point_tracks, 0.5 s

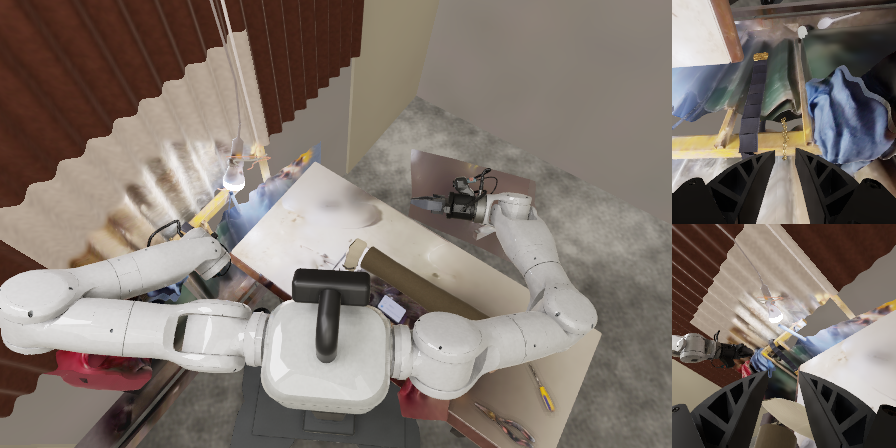R 217 -56 1105, -97 -14 22, 24 -21 95, 27. L -408 82 1126, -44 7 90, -64 67 -37, 27. Camera 1274, 1 -47 -88
0: (460.2, 209.2, 1.079)
1: (414.5, 205.0, 1.083)
2: (415.5, 202.2, 1.127)
10: (195.4, 253.3, 1.019)
11: (183.3, 259.4, 1.118)
12: (196.4, 247.6, 1.135)

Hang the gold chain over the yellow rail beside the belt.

0: (460.2, 209.3, 1.079)
1: (414.5, 205.0, 1.083)
2: (415.5, 202.1, 1.128)
10: (195.4, 251.9, 1.013)
11: (183.1, 257.7, 1.111)
12: (196.5, 245.8, 1.129)
